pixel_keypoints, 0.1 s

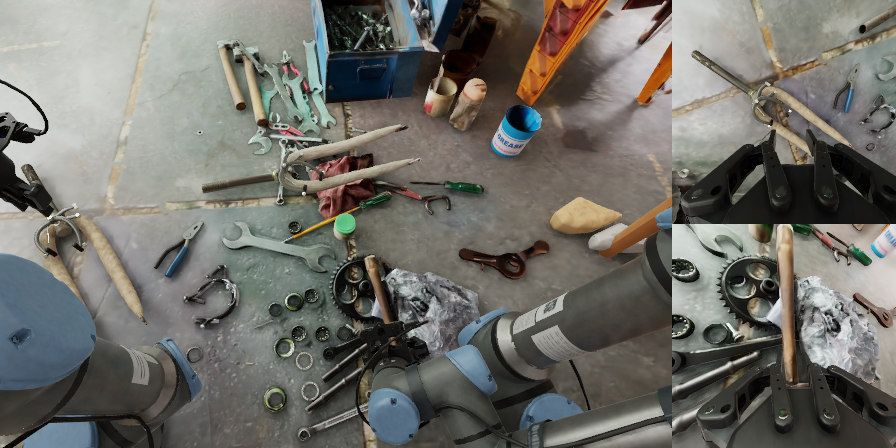R 135 264 872, 16 -8 98, 94 -29 -18, 33. L -612 -32 786, -3 48 88, 97 22 -8, 48. Camera 880, 4 -47 -88

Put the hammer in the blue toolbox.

R559708500549677500570670501 L158424500216481500188471500
